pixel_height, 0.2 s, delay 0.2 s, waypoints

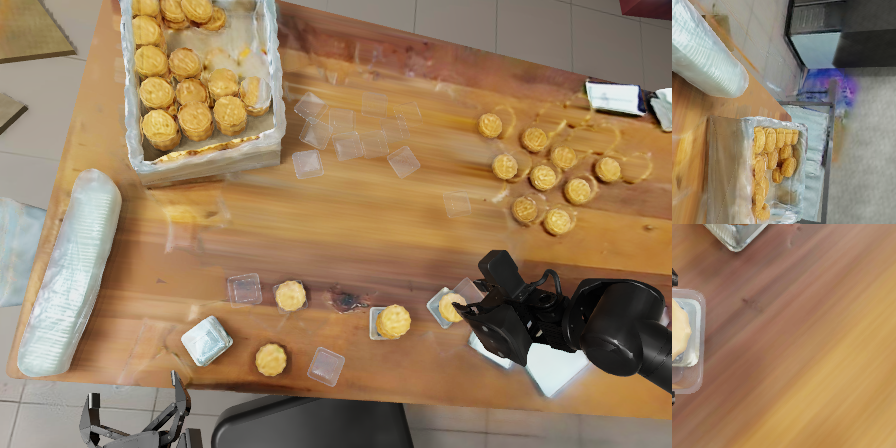R 438 822 33, -20 95 22, 75 1 66, 61. L -169 716 -89, -22 25 94, 97 -2 24, 105. Camera 948, 19 96 20, 98 -19 0

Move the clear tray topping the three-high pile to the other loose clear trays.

R469294133501500499498
